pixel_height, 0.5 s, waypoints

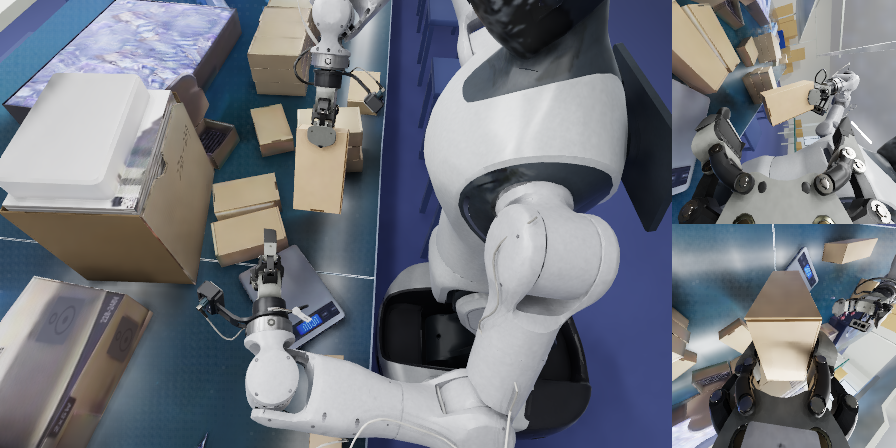R -28 568 616, -9 85 -52, -8 -53 -85, 62. L -131 609 365, -13 2 99, 18 -98 4, 121. Camera 899, 0 82 57, 100 0 0

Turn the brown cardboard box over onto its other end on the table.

R299126366442511508460 L272232286537514476500
